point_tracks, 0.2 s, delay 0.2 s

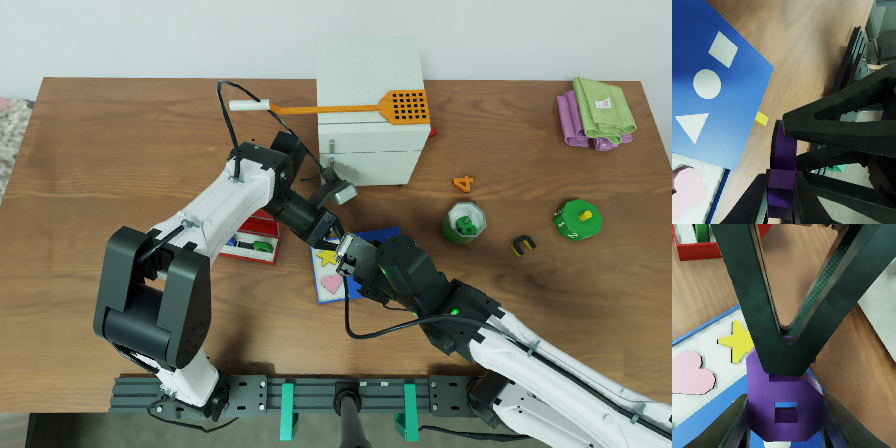R 44 56 675, -47 -29 83, 48 -88 -3, 31. L 13 38 674, 73 52 44, 38 22 -90, 12. Camera 794, 1 -34 -94
0: (400.8, 281.8, 0.575)
1: (353.6, 266.7, 0.676)
2: (367.0, 242.1, 0.674)
10: (291.7, 209.5, 0.621)
11: (346.9, 247.0, 0.660)
12: (339.9, 242.3, 0.688)

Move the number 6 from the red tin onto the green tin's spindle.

0: (400.9, 281.7, 0.575)
1: (354.4, 265.3, 0.676)
2: (366.2, 243.6, 0.674)
10: (291.7, 209.5, 0.621)
11: (346.0, 246.4, 0.663)
12: (340.7, 242.8, 0.685)
